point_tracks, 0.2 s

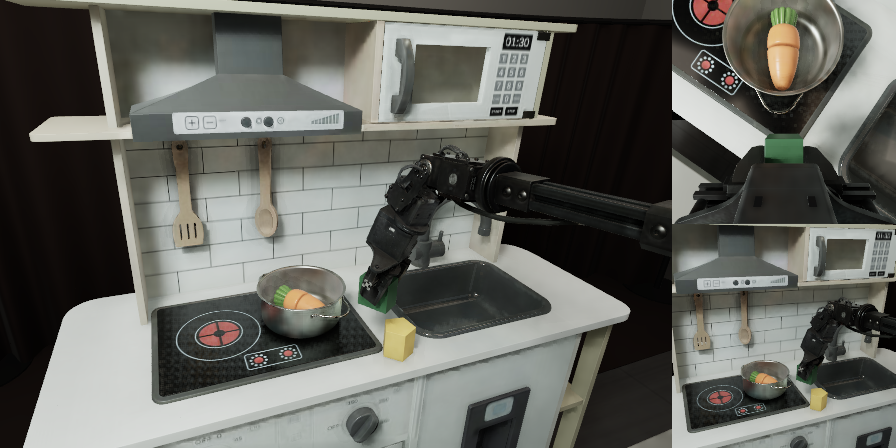R 52 75 514, -31 79 52, 56 -29 77, 26. Camera 356, 3 -93 -38
0: (421.7, 204.2, 0.451)
1: (369.9, 295.0, 0.496)
2: (388.6, 279.4, 0.532)

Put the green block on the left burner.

0: (389.1, 195.4, 0.435)
1: (341.3, 288.5, 0.484)
2: (357.4, 276.4, 0.511)
